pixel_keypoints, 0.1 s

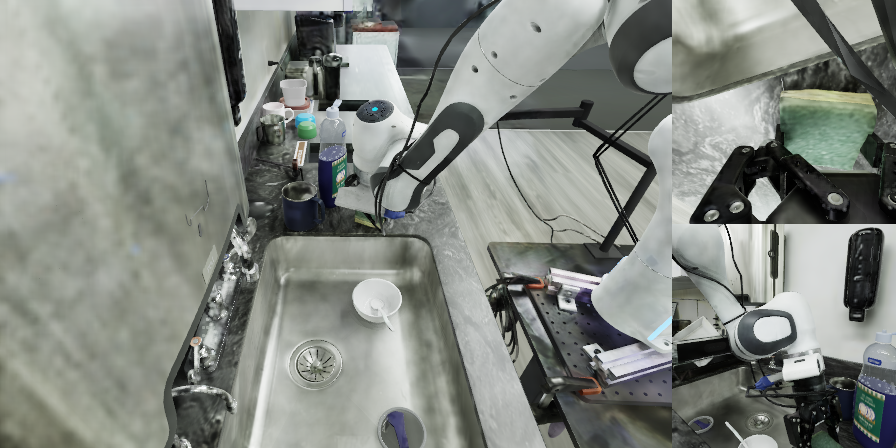R 94 -27 962, 6 53 84, -95 -24 22, 71. Camera 736, 0 -78 -62

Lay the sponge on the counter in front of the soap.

R536442500545488504526482495
